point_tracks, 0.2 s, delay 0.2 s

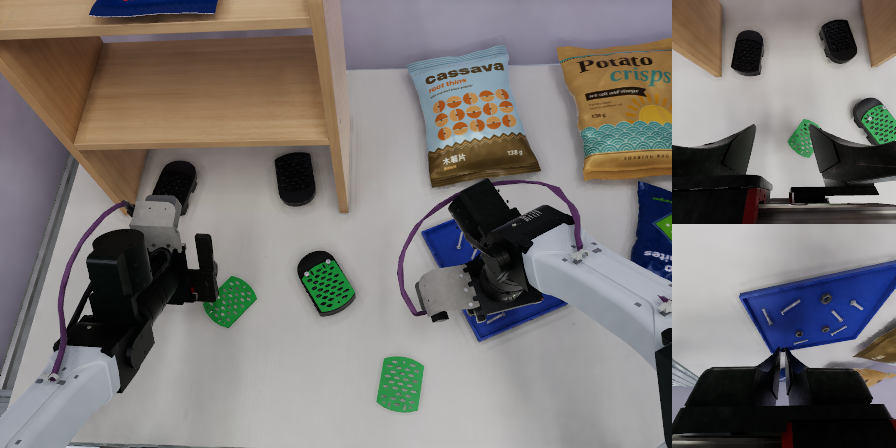R 261 98 827, 10 35 93, -23 -90 36, 6. L -228 61 857, 11 -45 89, 99 4 -10, 83. Camera 852, -8 -46 -88
0: (532.2, 268.3, 0.715)
1: (517.3, 299.6, 0.822)
2: (511.1, 282.5, 0.832)
10: (154.6, 310.7, 0.751)
11: (218.8, 265.9, 0.852)
12: (153.2, 262.7, 0.862)

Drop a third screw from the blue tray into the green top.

0: (523.0, 261.3, 0.700)
1: (481.0, 293.5, 0.805)
2: (479.6, 280.0, 0.812)
10: (154.5, 310.7, 0.751)
11: (218.8, 266.0, 0.852)
12: (153.2, 262.7, 0.862)
